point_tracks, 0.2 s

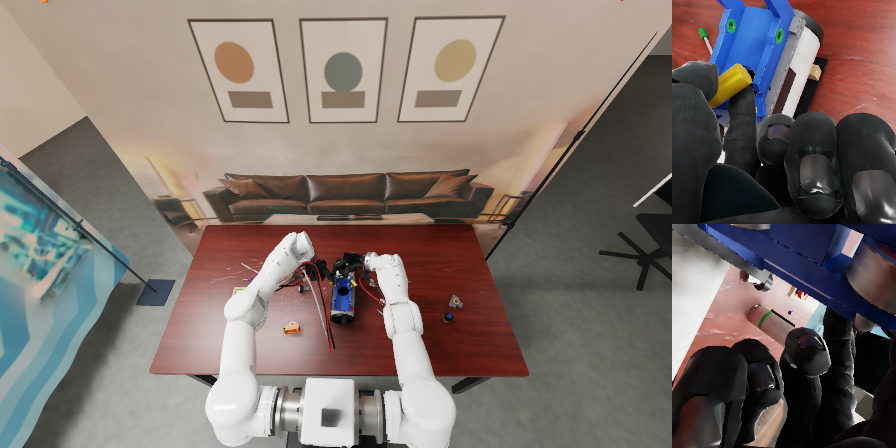R 4 233 1214, -61 70 -37, 61 13 -78, 22, tips -52 -137 167, -23 -164 159, -30 -151 102, -14 -149 95, -3 -130 70. L -11 249 1201, 81 56 -14, -18 48 86, 15, tips -19 142 198, -6 156 185, -1 133 118, 2 131 100, 14 126 83. Camera 1282, -2 -63 -77
0: (353.2, 257.1, 1.258)
1: (334.0, 276.2, 1.231)
2: (340.0, 278.9, 1.198)
3: (-0.052, -0.137, 0.167)
4: (-0.023, -0.164, 0.159)
5: (-0.030, -0.151, 0.102)
6: (-0.014, -0.149, 0.095)
7: (-0.003, -0.130, 0.070)
10: (311.0, 265.6, 1.218)
11: (332.6, 283.1, 1.216)
12: (334.1, 280.6, 1.186)
13: (-0.019, 0.142, 0.198)
14: (-0.006, 0.156, 0.185)
15: (-0.001, 0.133, 0.118)
16: (0.002, 0.131, 0.100)
17: (0.014, 0.126, 0.083)

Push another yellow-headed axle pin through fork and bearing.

0: (353.0, 257.4, 1.258)
1: (333.3, 276.3, 1.233)
2: (340.4, 279.5, 1.194)
3: (-0.053, -0.135, 0.168)
4: (-0.026, -0.167, 0.161)
10: (311.2, 265.8, 1.218)
11: (332.7, 283.4, 1.217)
12: (334.2, 280.8, 1.184)
